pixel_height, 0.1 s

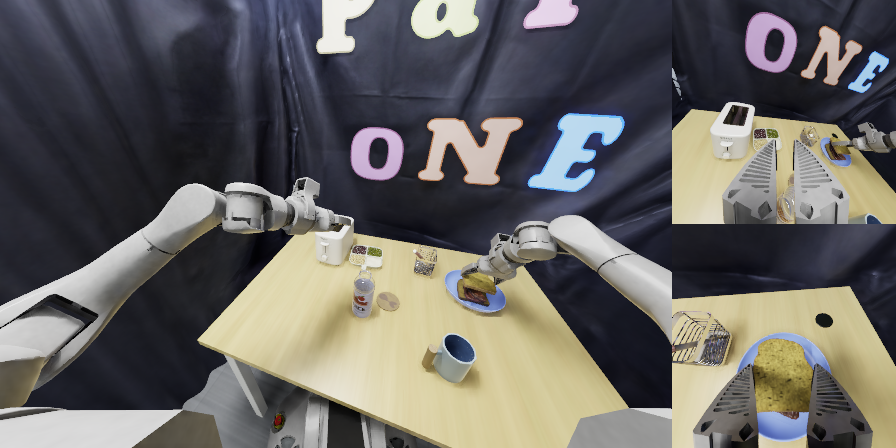R 569 568 562, 19 86 47, 92 1 -39, 104. L 24 310 546, 56 48 68, 83 -31 -47, 30. Base. Camera 660, 0 50 87, 100 0 0

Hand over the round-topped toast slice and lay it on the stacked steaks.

R478279087500500500498 L343223350500500500501 B500500500
